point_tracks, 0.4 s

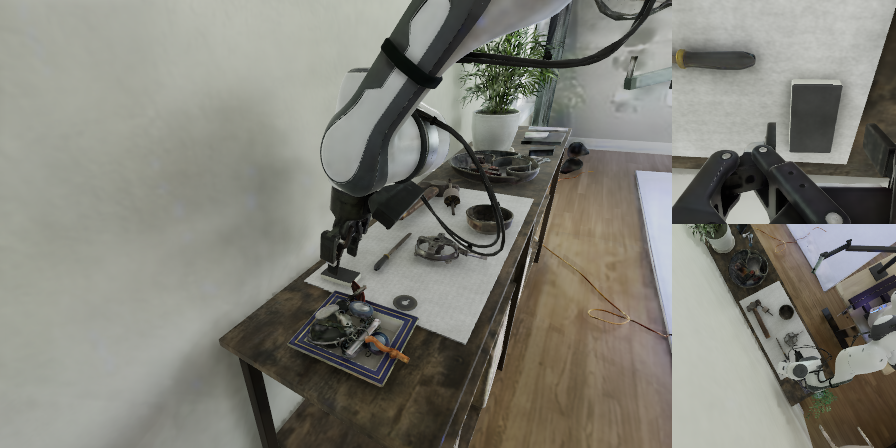R 13 72 663, -10 83 54, -53 42 -74, 66. Camera 408, -7 -89 -45
0: (350.5, 207.9, 0.597)
1: (353.7, 250.6, 0.694)
2: (330.6, 272.9, 0.631)

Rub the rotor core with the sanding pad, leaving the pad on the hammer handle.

0: (349.3, 221.4, 0.614)
1: (352.5, 261.5, 0.710)
2: (330.1, 284.1, 0.647)
